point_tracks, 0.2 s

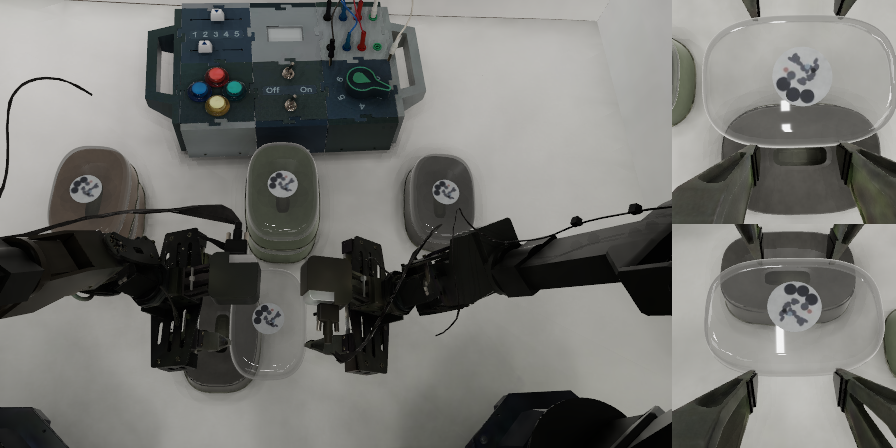R -26 116 709, -70 30 65, -2 -92 39, 51. L -135 112 699, 39 37 84, 2 91 -41, 51. Camera 767, 8 -39 -92
0: (389.4, 298.7, 0.631)
1: (314.5, 349.1, 0.695)
2: (314.0, 291.7, 0.723)
10: (158.2, 289.5, 0.598)
11: (221.4, 347.0, 0.684)
12: (225.2, 289.3, 0.713)

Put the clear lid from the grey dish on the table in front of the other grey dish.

0: (460.8, 296.5, 0.635)
1: (378.8, 347.1, 0.697)
2: (375.4, 290.9, 0.725)
10: (249.0, 287.4, 0.597)
11: (302.5, 344.2, 0.683)
12: (304.2, 286.5, 0.711)
